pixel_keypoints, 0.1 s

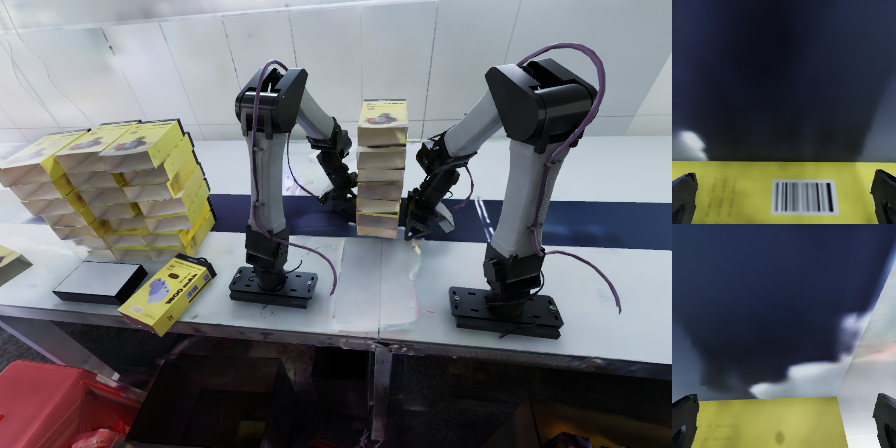R 200 4 818, -35 69 64, -18 61 -77, 90. L 62 -53 894, 48 74 47, 24 -62 75, 90. Camera 572, -8 -76 -65

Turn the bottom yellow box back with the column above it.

R598464466568491469570532469 L497426501523457496516489499
